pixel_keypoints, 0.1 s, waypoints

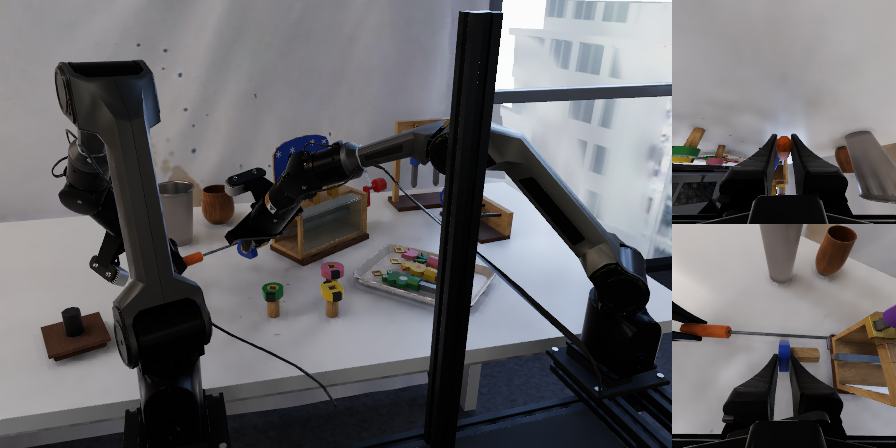R -159 33 1067, -47 51 73, 68 -32 66, 13. L -288 73 1012, 40 57 72, -71 -30 63, 18. Camera 528, 0 -92 -40

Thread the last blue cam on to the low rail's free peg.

R450466480420521486428516478 L296502500336557494343562505
